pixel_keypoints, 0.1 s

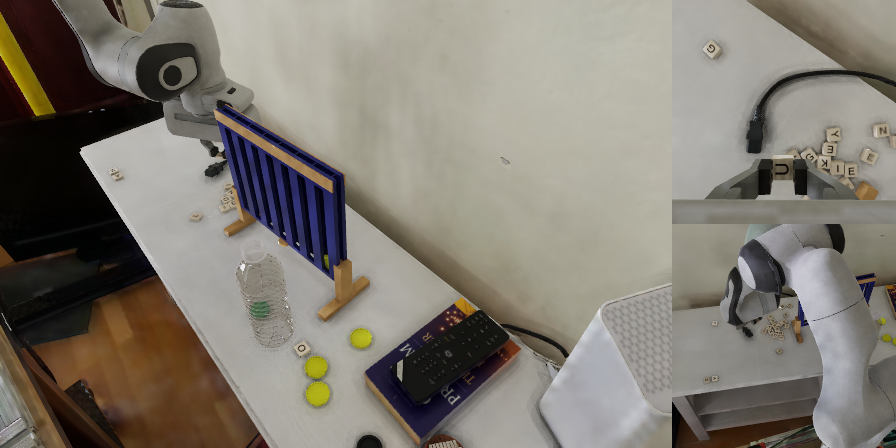R -239 -148 882, 4 73 68, 95 19 -25, 17. Camera 566, -4 -72 -69

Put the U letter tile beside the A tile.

R358316502366396500380397505
